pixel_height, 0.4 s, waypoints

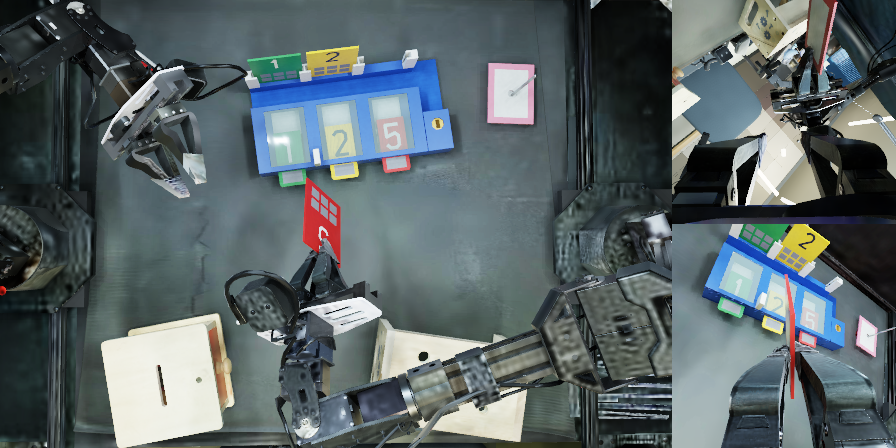R -3 647 -1, 2 55 83, 81 -50 31, 3. L -160 606 76, 60 13 -79, 66 -64 39, 28. Camera 853, 2 100 5, 100 -2 0

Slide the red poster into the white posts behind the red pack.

R334225219486525516497 L143182262499500502501
